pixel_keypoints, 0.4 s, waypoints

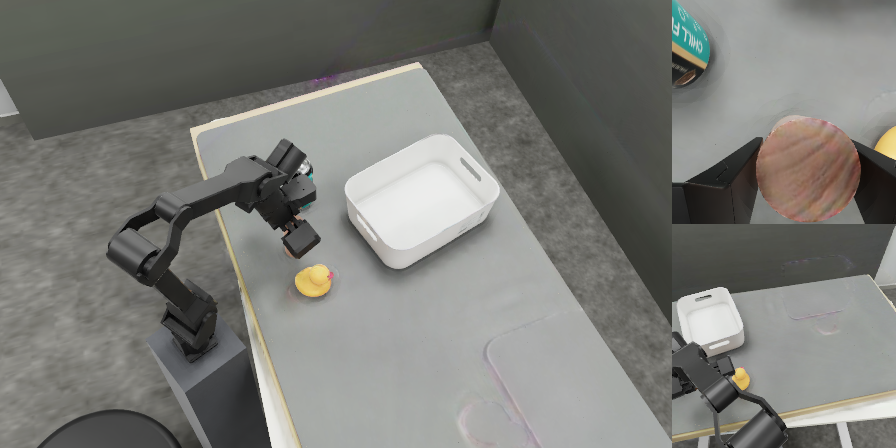R -85 10 1380, 28 37 88, 57 68 -47, 40. Camera 1217, 0 -56 -83

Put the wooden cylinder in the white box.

R447448472461473473475499476
